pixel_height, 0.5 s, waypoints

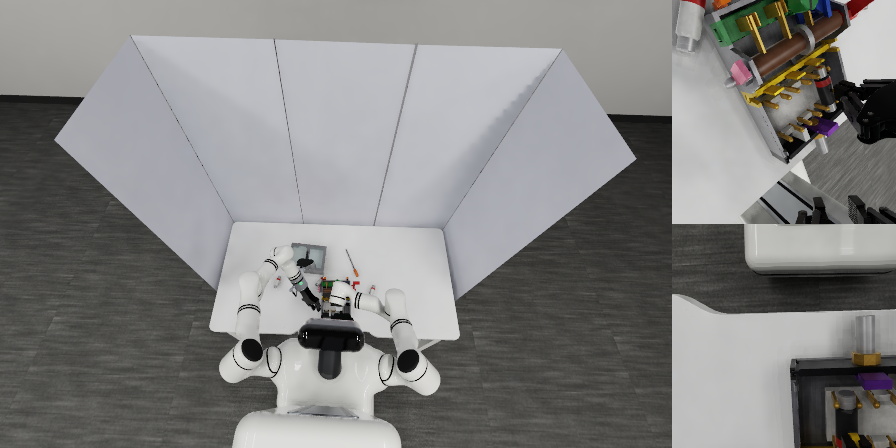R 40 1433 386, 5 98 17, -100 5 1, 5. L -74 1365 351, 41 78 -46, 74 -58 -33, 26. Camera 1504, 1 87 50, 100 -1 0

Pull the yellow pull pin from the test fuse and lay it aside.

R341303083499500500495 L316308139500500500499
